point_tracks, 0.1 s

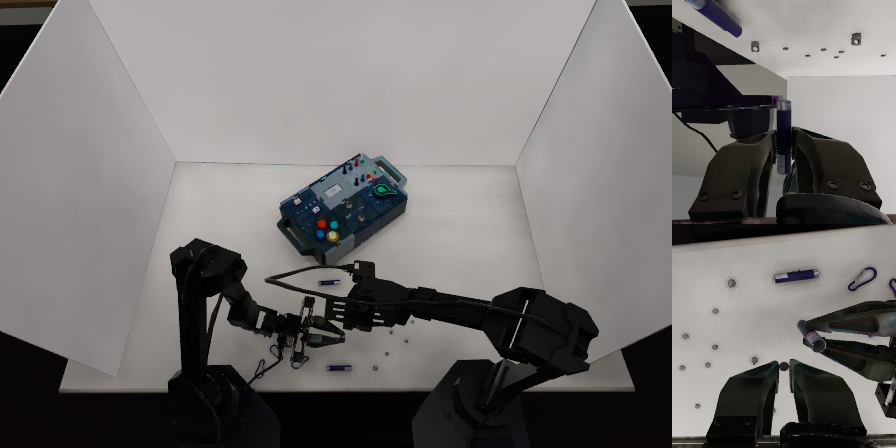R 45 235 953, -9 51 85, -99 -14 -2, 7. L 8 267 974, 96 24 12, 15 -85 50, 12. Camera 1078, -2 -51 -86
0: (362.8, 307.8, 0.851)
1: (361.2, 326.1, 0.954)
2: (349.6, 324.6, 0.953)
10: (289.7, 325.8, 0.960)
11: (340.2, 330.1, 0.982)
12: (338.2, 343.3, 0.966)

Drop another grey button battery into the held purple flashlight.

0: (354.0, 311.1, 0.828)
1: (351.5, 329.0, 0.931)
2: (341.1, 327.5, 0.930)
10: (289.6, 325.8, 0.960)
11: (339.7, 332.5, 0.979)
12: (338.5, 340.8, 0.969)
